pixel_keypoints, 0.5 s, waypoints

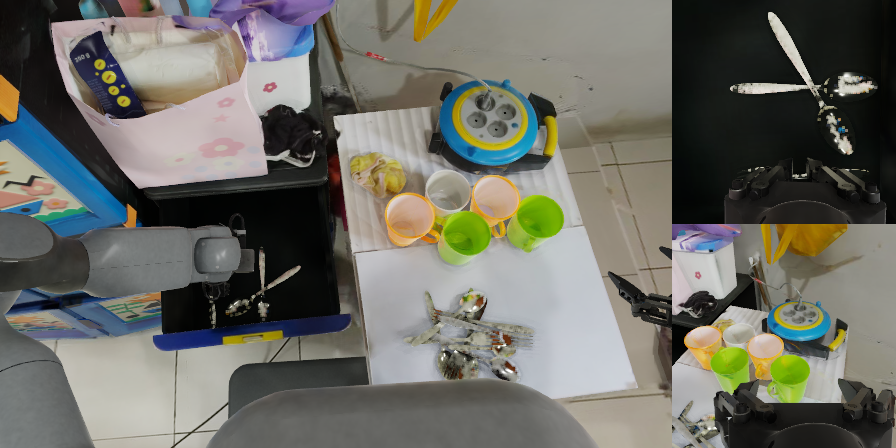R 435 55 761, -32 -48 82, 91 -39 13, 89. L -251 132 1187, -10 27 96, 6 96 -26, 17. Camera 976, 0 -36 -93

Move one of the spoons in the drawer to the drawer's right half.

L424578499438600501428576500
